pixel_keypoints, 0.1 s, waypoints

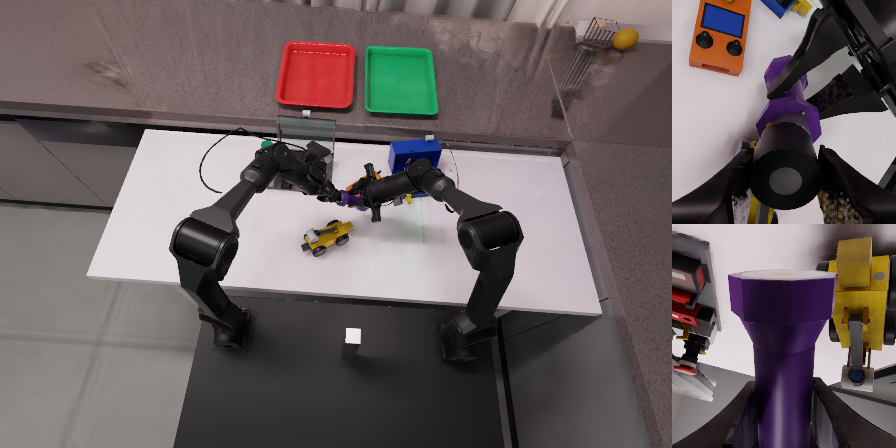R 45 -67 999, -76 23 61, 10 97 -23, 30. L -15 -80 940, 56 28 78, 65 45 -62, 35. Camera 995, 2 -46 -89

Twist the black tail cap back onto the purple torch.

R552446501516459497516469504 L468425501500452511495447488
